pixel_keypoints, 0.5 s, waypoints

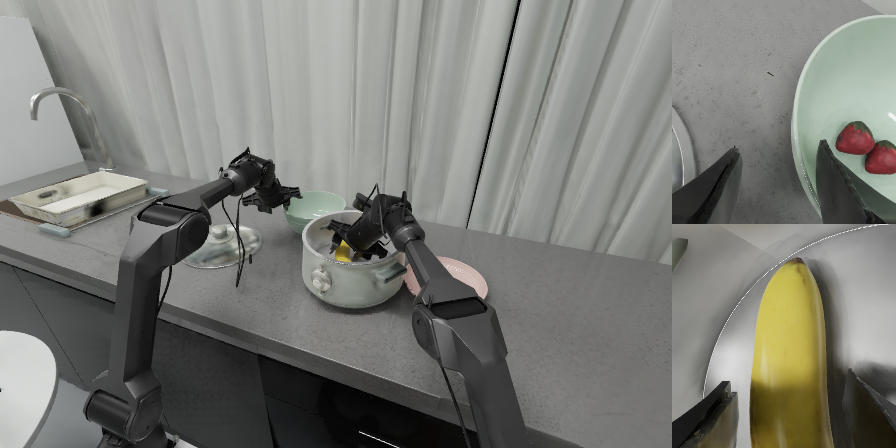R 22 66 796, -40 45 80, 86 49 15, 54. L -165 -48 920, 4 34 94, 98 -18 2, 41. Camera 517, 0 -87 -49

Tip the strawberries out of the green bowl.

R541480439498495443525522456 L439442505457460510439466509
